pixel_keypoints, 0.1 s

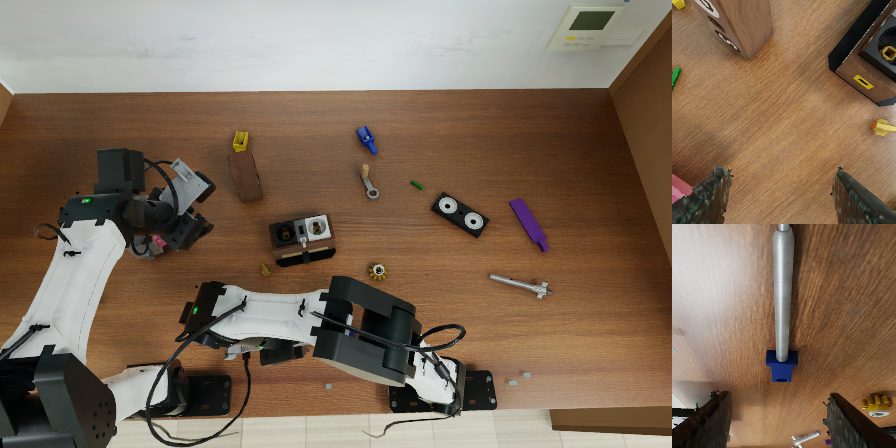R -66 214 788, 46 32 83, -14 -90 42, 48. L -261 -10 790, 32 0 95, 76 59 -26, 53. Camera 878, 2 -43 -90

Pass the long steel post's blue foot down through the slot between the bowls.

R429658510468698508465640511 L303505512360516516332492510
